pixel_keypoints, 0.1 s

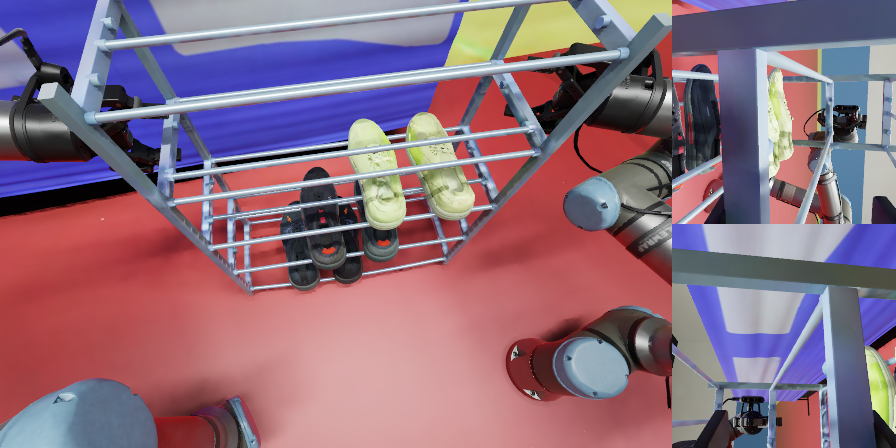R 281 -215 502, -92 -27 27, 15 41 90, 87. L -236 -132 470, 95 -7 29, 23 -45 -86, 87. Camera 928, 0 -43 -90

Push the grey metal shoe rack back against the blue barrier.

R761313503689249499663333507 L246363503332321499348400506
